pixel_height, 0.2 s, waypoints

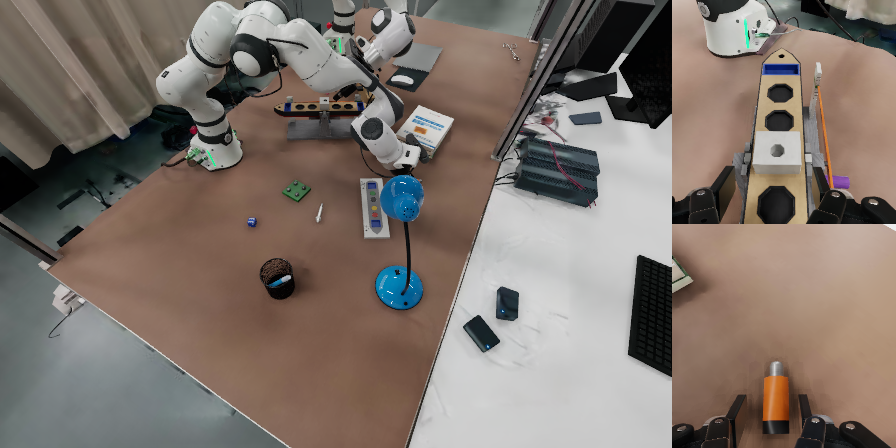R 280 833 800, 52 83 20, 35 0 -94, 44. L -7 670 1128, -73 69 -3, -4 0 100, 64. Camera 849, -1 81 59, 100 1 0

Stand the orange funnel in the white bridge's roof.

R413182015499499500500 L336093179500500500499
